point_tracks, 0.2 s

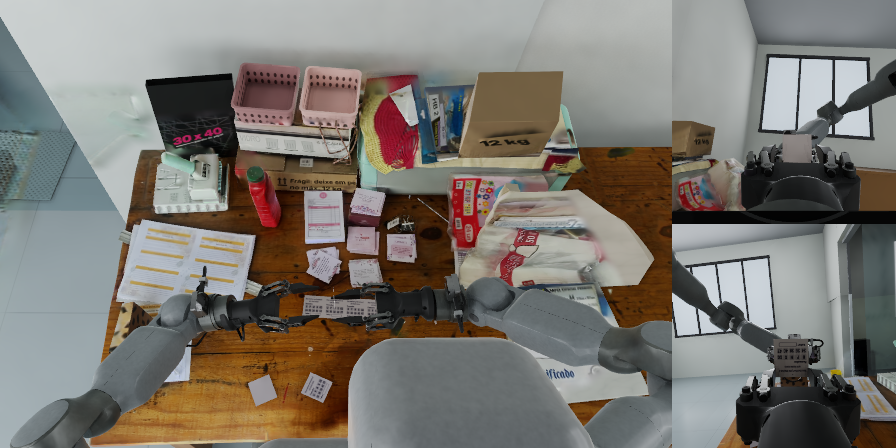R 3 169 1128, -100 6 -2, -6 -83 55, 48. L -43 154 1110, 96 -17 -24, 1 83 -55, 62. Camera 1297, 1 -49 -87
0: (397.0, 304.9, 1.131)
1: (338.4, 324.4, 1.109)
2: (336.3, 293.3, 1.147)
10: (258.1, 310.1, 1.139)
11: (313.9, 321.4, 1.087)
12: (314.5, 283.7, 1.132)

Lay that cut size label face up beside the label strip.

0: (405.5, 293.4, 1.131)
1: (349.1, 318.7, 1.121)
2: (344.3, 289.4, 1.149)
10: (246.0, 303.4, 1.132)
11: (302.0, 323.9, 1.090)
12: (306.1, 284.5, 1.129)
